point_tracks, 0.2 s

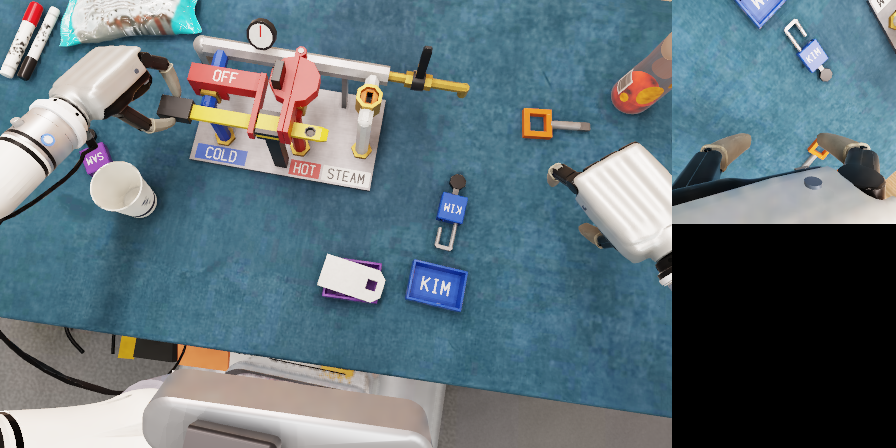R 284 -23 583, -11 5 99, -55 -84 -2, 58, tips -3 59 127, -3 137 134, -9 86 77, -27 85 72, -46 91 69. L -220 -158 654, 57 22 79, 15 -97 17, 29, tips -2 70 134, 0 123 142, 10 86 85, 28 87 81, 46 93 78. Camera 755, -1 -22 -97
0: (645.7, 193.3, 0.464)
1: (588.7, 231.7, 0.583)
2: (553.9, 177.6, 0.582)
3: (-0.003, 0.059, 0.127)
4: (-0.003, 0.137, 0.134)
5: (-0.009, 0.086, 0.077)
6: (-0.027, 0.085, 0.072)
7: (-0.046, 0.091, 0.069)
10: (86.3, 64.4, 0.559)
11: (176.8, 90.5, 0.658)
12: (169.4, 124.3, 0.650)
13: (-0.002, 0.070, 0.134)
14: (0.000, 0.123, 0.142)
15: (0.010, 0.086, 0.085)
16: (0.028, 0.087, 0.081)
17: (0.046, 0.093, 0.078)

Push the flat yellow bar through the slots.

0: (645.9, 193.6, 0.464)
1: (590.1, 233.9, 0.584)
2: (552.8, 176.0, 0.582)
3: (-0.003, 0.060, 0.127)
10: (122.0, 70.8, 0.557)
11: (205.9, 105.9, 0.653)
12: (203.1, 119.8, 0.650)
